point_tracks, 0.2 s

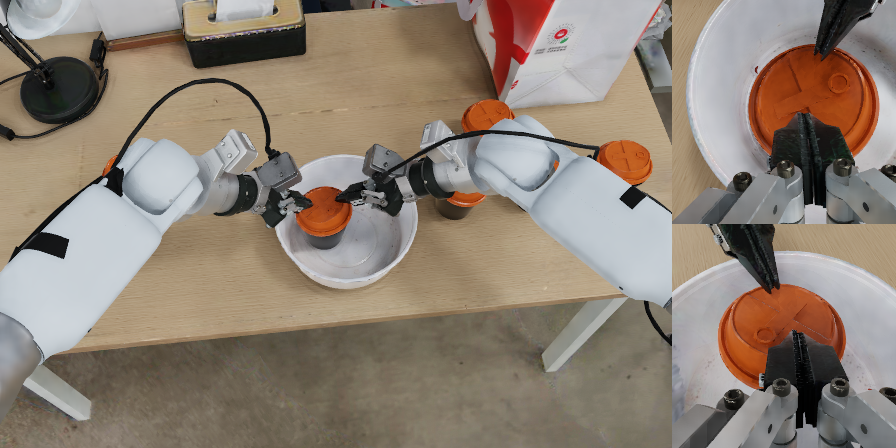R 7 -41 1002, -75 14 64, 20 -88 43, 0. L -43 -31 1002, 57 7 82, 47 79 -40, 0. Camera 1004, 0 -45 -89
0: (403.2, 184.1, 0.924)
1: (339.3, 203.6, 0.997)
2: (341.9, 192.7, 1.006)
10: (256.9, 195.9, 0.903)
11: (311.2, 208.9, 0.998)
12: (305.4, 199.1, 1.006)

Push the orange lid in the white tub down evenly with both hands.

0: (402.0, 189.4, 0.936)
1: (339.3, 208.7, 1.009)
2: (341.8, 197.8, 1.018)
10: (257.6, 200.3, 0.914)
11: (311.1, 213.0, 1.008)
12: (305.4, 203.2, 1.016)
